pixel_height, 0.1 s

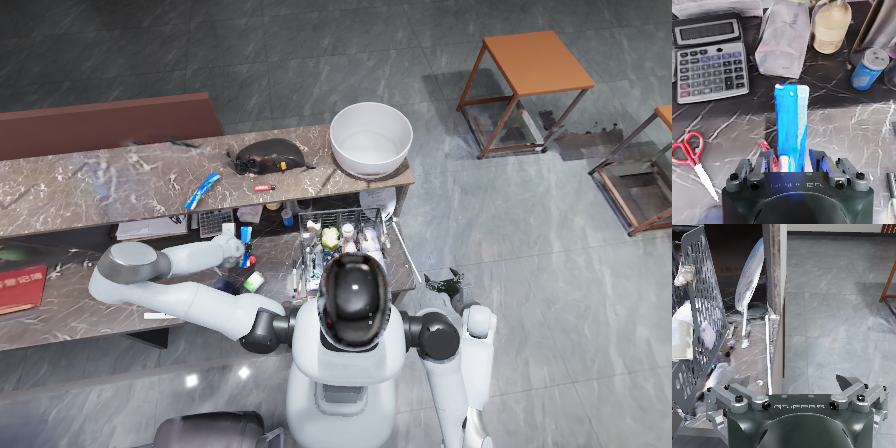R 396 1228 465, -17 58 80, 98 -1 22, 102. L -367 1232 569, -5 89 45, 100 2 8, 43. Camera 1382, 0 88 48, 100 0 0

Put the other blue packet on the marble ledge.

L234247205503511503457
